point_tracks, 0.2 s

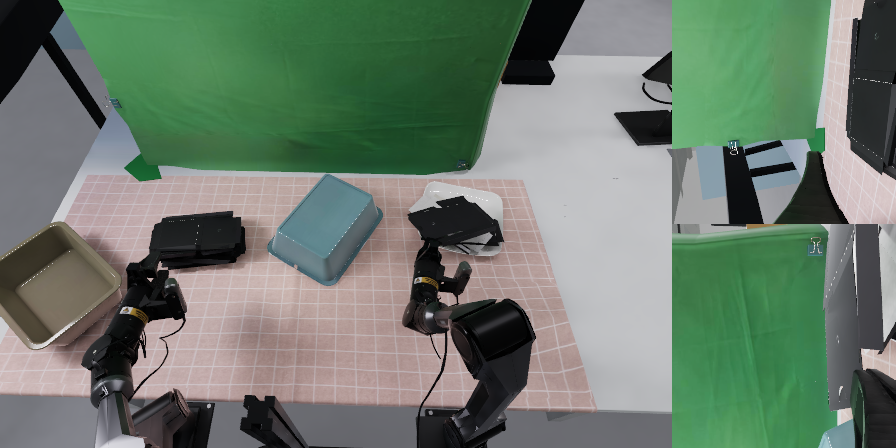R 232 47 945, 25 -68 69, -3 71 70, 0. L -379 90 824, 1 -63 77, 0 77 63, 48. Camera 941, 0 -56 -83
0: (426.2, 281.5, 0.862)
1: (431.5, 240.5, 0.938)
2: (429.8, 246.1, 0.952)
10: (135.3, 311.7, 0.731)
11: (163.2, 277.2, 0.845)
12: (153.8, 254.7, 0.802)

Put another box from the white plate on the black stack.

0: (424.0, 294.0, 0.834)
1: (419.7, 249.5, 0.912)
2: (418.2, 255.1, 0.926)
